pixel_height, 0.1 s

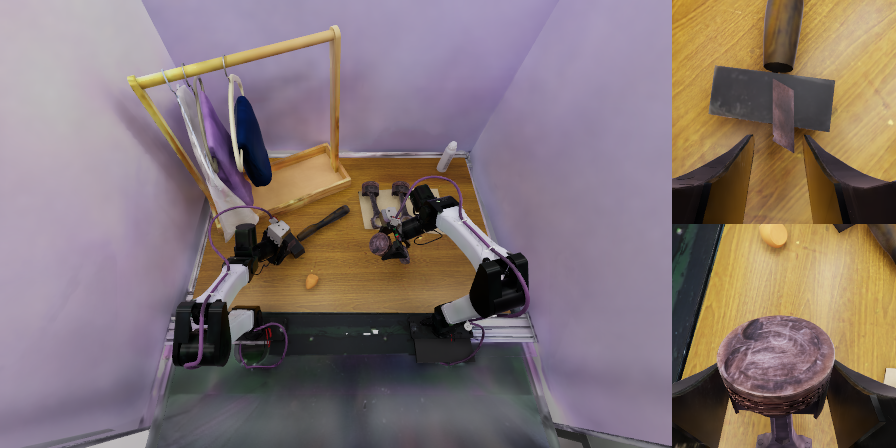R 143 808 367, -85 49 -19, -19 5 98, 71. L -188 916 412, 55 58 60, 74 1 -68, 40. Camera 976, 0 87 49, 100 0 0

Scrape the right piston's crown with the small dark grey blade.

R373237227501521524460 L285248054498499500499
